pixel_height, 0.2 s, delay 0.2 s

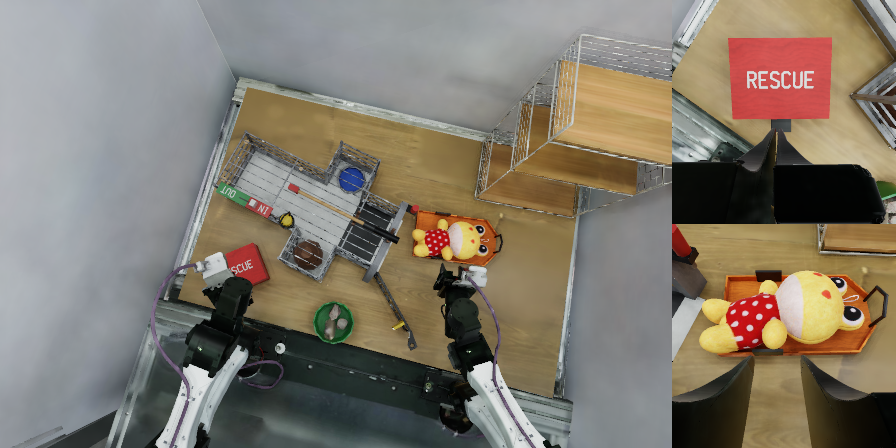R 313 1005 79, 15 37 92, 99 -2 -16, 42. L -255 963 29, -26 74 61, 92 0 39, 0. Camera 1117, 0 98 19, 100 0 0

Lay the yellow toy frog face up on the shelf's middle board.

R450265115506496502501 L232283194501508500513
